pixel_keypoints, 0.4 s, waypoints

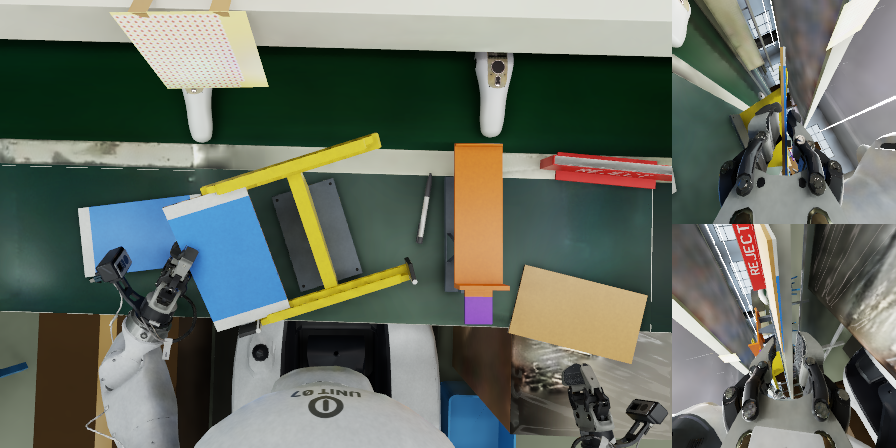R 488 287 946, -11 -96 26, -6 27 96, 26. L -248 46 812, 53 -81 -25, 10 35 -93, 6. Camera 962, -1 -3 -100

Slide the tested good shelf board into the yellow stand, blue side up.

R758811500751715497736714503 L328621500357544503359537496
